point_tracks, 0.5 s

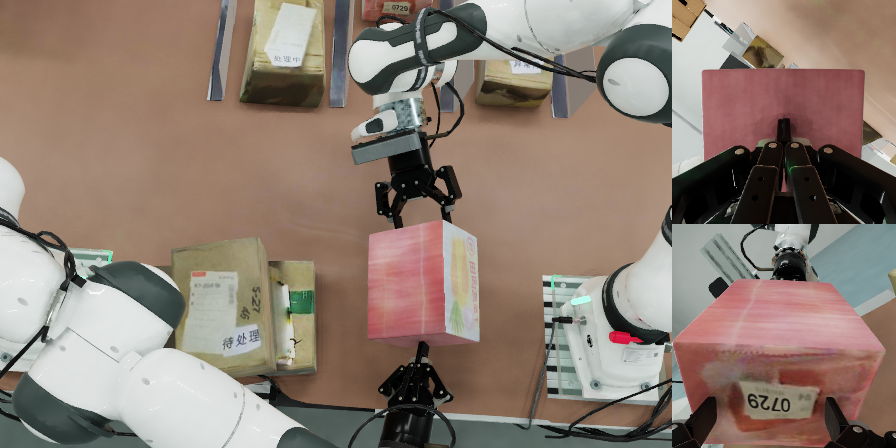R 153 17 1066, 20 98 -1, -81 17 56, 89. L 143 207 1015, 25 -83 50, -78 13 61, 1. Camera 1160, 1 -31 -95
0: (410.6, 165.9, 1.067)
1: (453.7, 228.5, 1.036)
2: (397.4, 238.8, 1.097)
10: (408.9, 422.1, 0.955)
11: (417.6, 350.0, 1.021)
12: (428.5, 350.0, 1.009)

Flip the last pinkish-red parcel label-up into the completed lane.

0: (408.6, 161.7, 1.104)
1: (443.6, 212.4, 1.024)
2: (404.6, 235.1, 1.109)
10: (418.7, 388.4, 0.977)
11: (424.6, 314.0, 1.019)
12: (431.9, 313.4, 1.002)
